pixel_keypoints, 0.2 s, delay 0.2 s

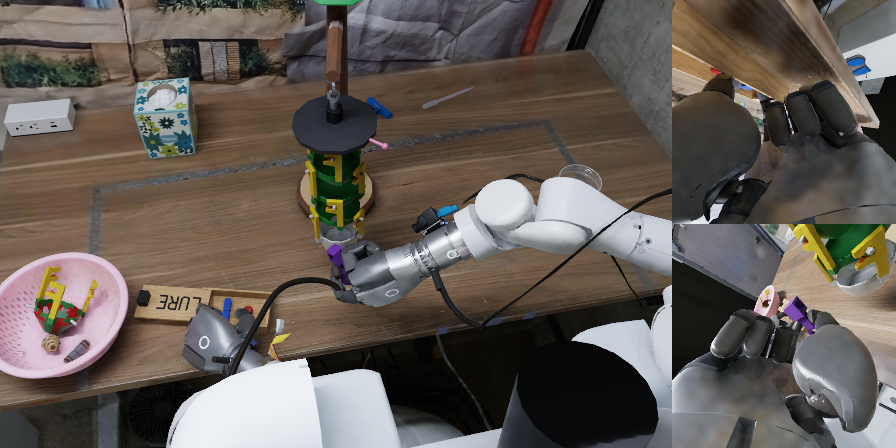R 9 66 968, -66 -34 67, 71 -56 42, 10, tips -71 -144 230, -70 -164 231, -35 -137 137, -14 -139 133, 0 -145 126. L -193 161 1085, 1 4 100, -100 -1 1, 23, tips -79 143 214, -77 174 214, -43 145 119, -22 148 117, -5 154 112. Camera 968, 0 -62 -78

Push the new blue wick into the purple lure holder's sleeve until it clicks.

R560609500501567502510556498t500500500i500500500l500500500 L378647502387636502397636502t504507497i503494498r500500500l500500500
